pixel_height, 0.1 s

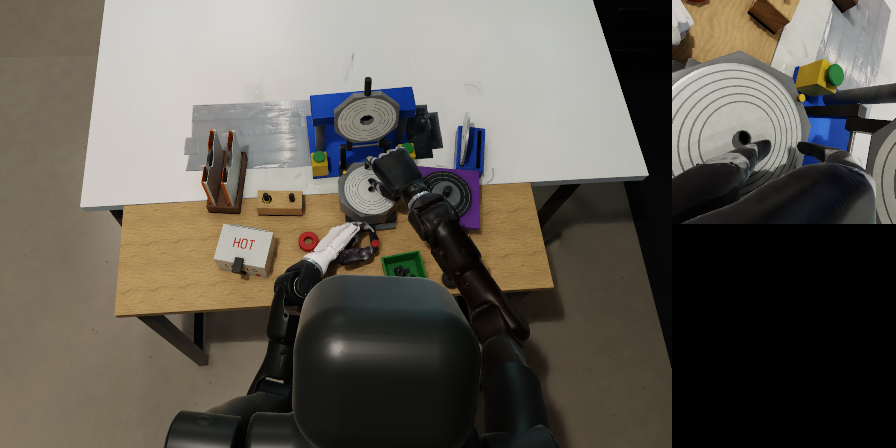R 81 1086 585, -49 79 36, -34 -55 76, 21, tips -19 86 181, -20 127 190, -27 87 128, -44 92 126, -64 97 121. L 98 1149 448, 87 49 -3, 8 -9 99, 17, tips -2 106 162, -4 149 168, 13 111 115, 30 104 112, 46 110 111. Camera 1180, 1 92 40, 100 -1 0

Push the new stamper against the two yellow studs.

R364172088499499499506t500500500i500500500 L376244031500500500483t500500500i500500500
